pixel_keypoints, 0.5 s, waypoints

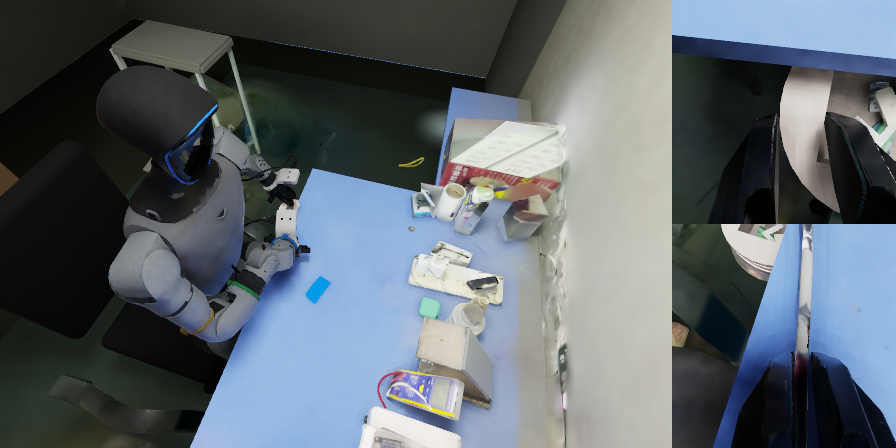R -120 37 906, 1 -21 98, 100 1 -1, 8. L -131 -71 1033, 57 54 62, -15 81 -57, 20. Camera 782, 1 -57 -82

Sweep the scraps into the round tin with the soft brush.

R448538492451518492458518493 L431430500458469505458463494
